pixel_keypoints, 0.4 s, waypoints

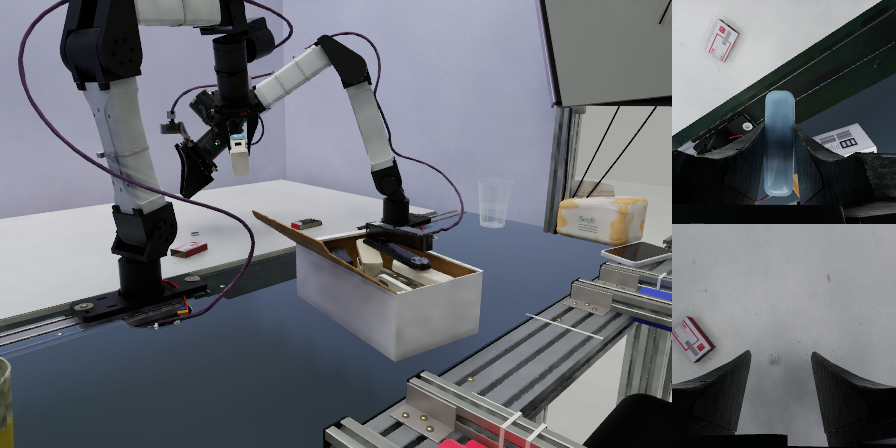R -348 -78 1191, -69 70 -17, -40 -18 90, 66. L -185 -144 985, -2 82 57, 98 -9 16, 28. Camera 331, 0 -97 -25

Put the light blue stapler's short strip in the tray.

R386406488367480504360469507 L423305442449396441439395459
